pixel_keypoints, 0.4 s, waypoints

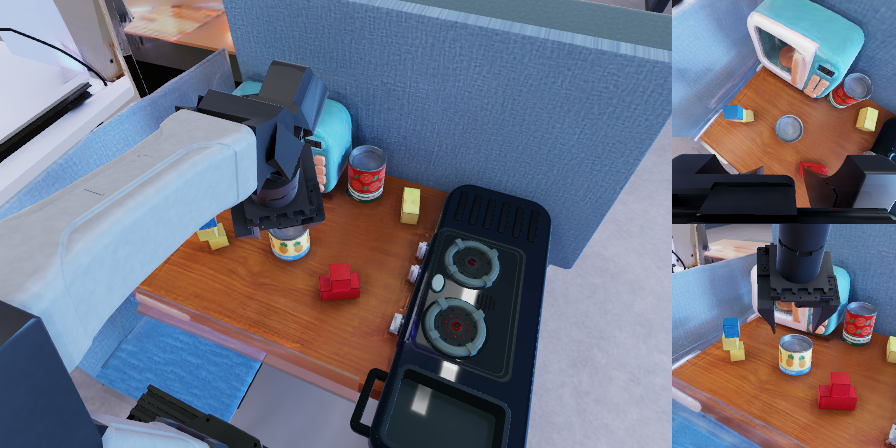R -75 8 578, -11 13 99, 97 -18 14, 59. Camera 592, 0 -62 -79

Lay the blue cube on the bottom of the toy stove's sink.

R345427560332468544392450549
